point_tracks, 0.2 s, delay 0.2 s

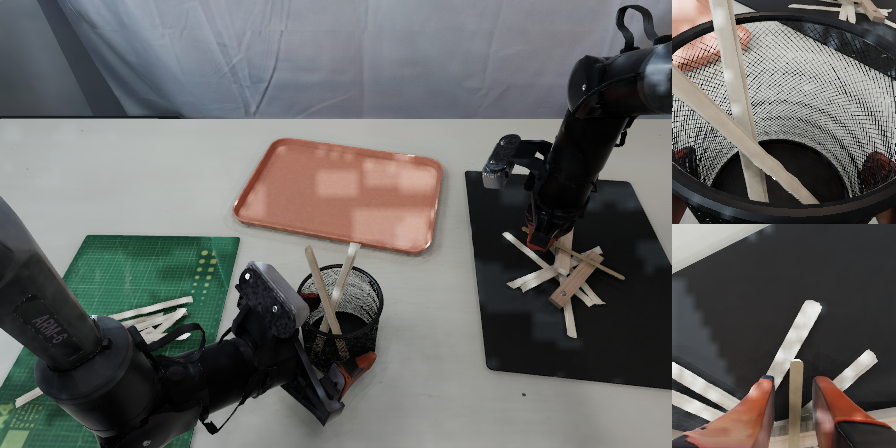R 273 15 609, 2 69 72, 53 -62 58, 17. L 0 120 508, 72 -11 68, 61 57 -55, 86. Camera 483, -1 -70 -72
0: (572.0, 164.7, 0.523)
1: (536.2, 244.0, 0.599)
2: (543.8, 226.6, 0.620)
10: (242.9, 366.4, 0.426)
11: (366.6, 366.3, 0.478)
12: (308.4, 300.0, 0.537)

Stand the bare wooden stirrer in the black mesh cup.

0: (570.5, 169.5, 0.526)
1: (536.9, 243.7, 0.607)
2: (541.0, 234.3, 0.619)
10: (242.9, 366.3, 0.426)
11: (364.3, 363.7, 0.480)
12: (310.2, 302.0, 0.535)
